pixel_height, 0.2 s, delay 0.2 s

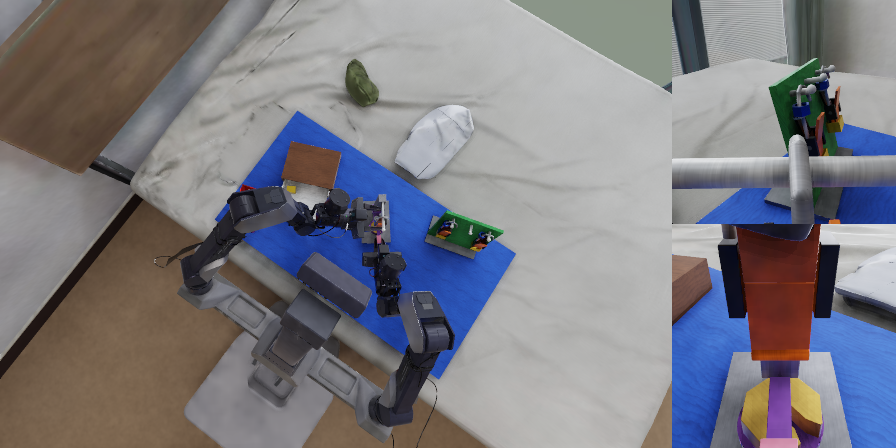R 131 1093 114, -2 63 78, 100 0 2, 14. L 127 1008 172, 93 37 2, 2 0 -100, 51. Camera 1204, -1 99 16, 100 1 0

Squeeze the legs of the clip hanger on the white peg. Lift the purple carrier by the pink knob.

R379242109500500500526 L380220195500500500501
